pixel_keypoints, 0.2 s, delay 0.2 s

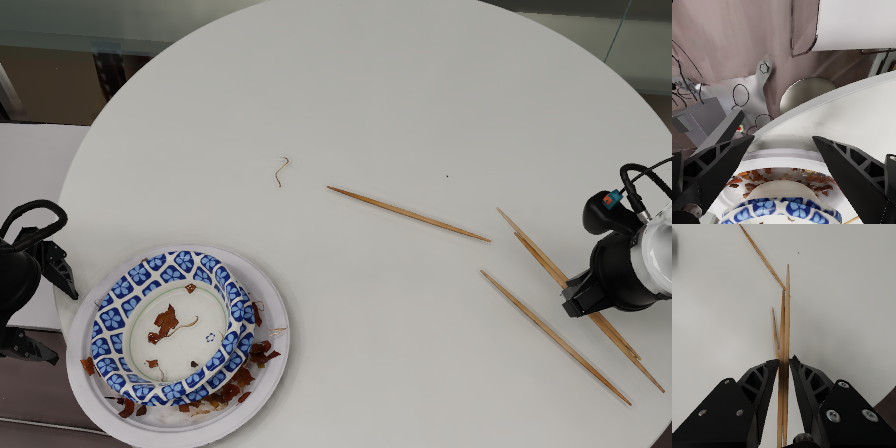R 272 72 817, -19 26 95, 83 -48 30, 11. L -335 123 880, 31 55 77, 14 -83 54, 70. Camera 827, 0 -54 -84

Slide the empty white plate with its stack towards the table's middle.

R791554474721597478733583475 L164576500242598502215703499
